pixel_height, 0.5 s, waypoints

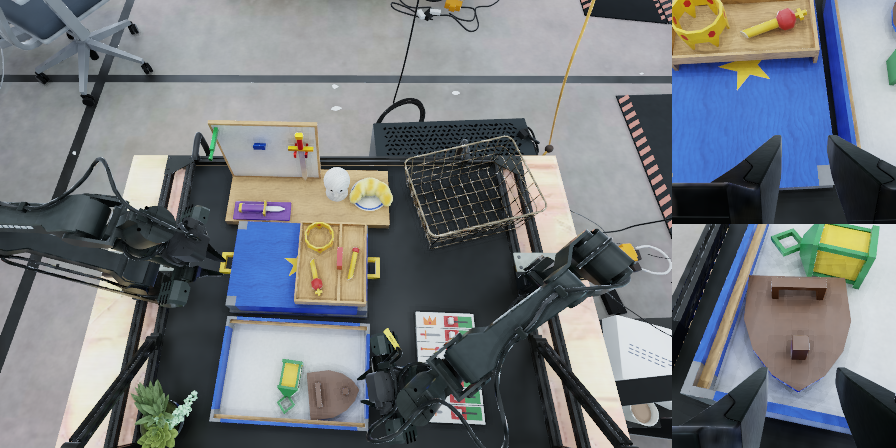R 55 816 12, -70 71 -10, -14 0 99, 36. L -235 705 232, 64 77 -5, -9 0 -100, 24. Camera 910, 0 91 42, 100 0 0

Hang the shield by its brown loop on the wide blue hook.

R348392059500502499495 L218267205500500500501
